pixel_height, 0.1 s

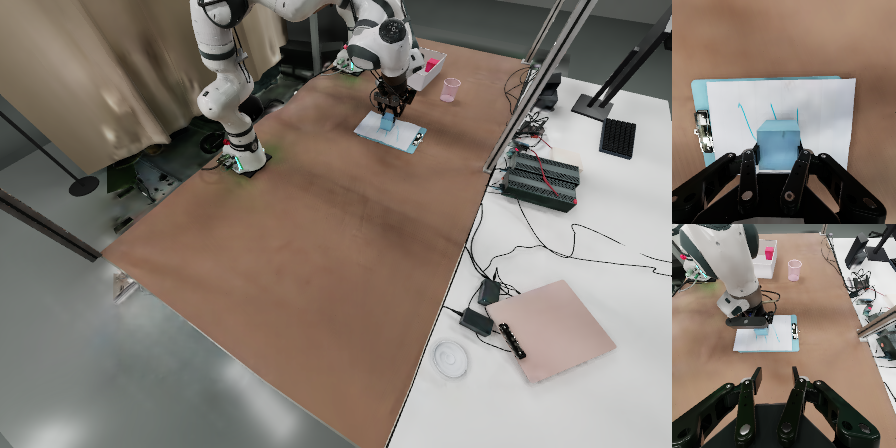R 231 589 969, 25 85 46, 87 1 -49, 52. L 261 832 1221, 0 100 1, -86 -1 50, 55. Camera 898, -1 82 57, 100 1 0

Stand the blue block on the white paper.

R398103309500500500501 L389120065500500500460
